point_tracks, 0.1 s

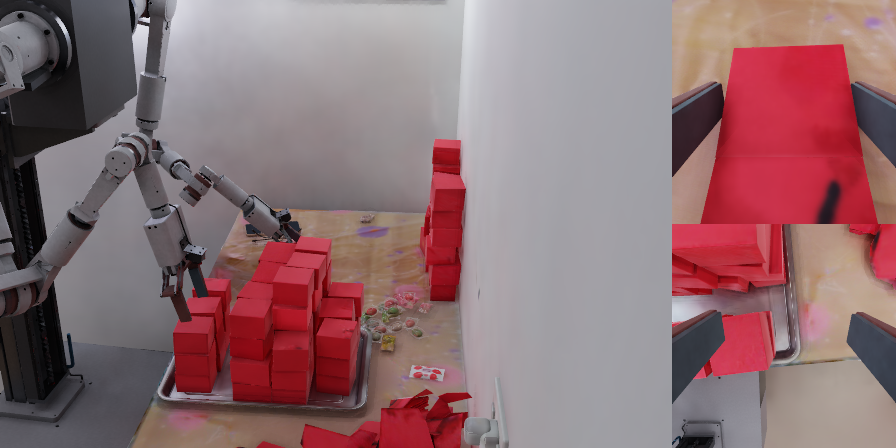R -255 154 1562, 25 90 36, -21 42 -89, 78. L -77 67 2142, 69 58 42, 15 46 -88, 77. Camera 990, 0 -91 -41
0: (174.4, 250.2, 1.518)
1: (204.7, 295.7, 1.605)
2: (185.6, 323.0, 1.518)
10: (269.8, 222.6, 2.091)
11: (307.2, 260.5, 2.099)
12: (302.7, 241.5, 2.184)

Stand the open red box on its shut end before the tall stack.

0: (174.6, 250.1, 1.518)
1: (204.9, 295.6, 1.605)
2: (185.7, 322.9, 1.518)
10: (269.9, 224.0, 2.092)
11: (307.3, 262.0, 2.099)
12: (302.8, 242.9, 2.186)
